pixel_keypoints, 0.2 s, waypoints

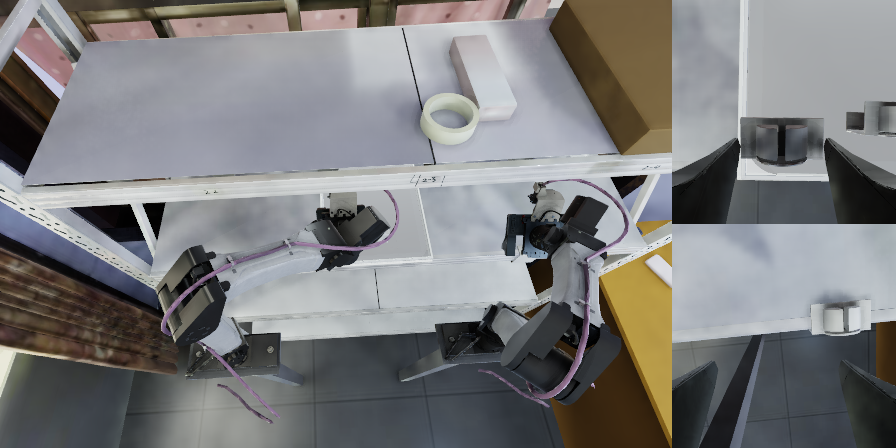R 478 53 861, 7 -14 99, 100 1 -7, 86. L 12 16 850, -4 -38 92, 100 -7 1, 60. Camera 884, -2 -47 -88

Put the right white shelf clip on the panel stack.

R721555513669535506712531514 L508532513513505514498506515
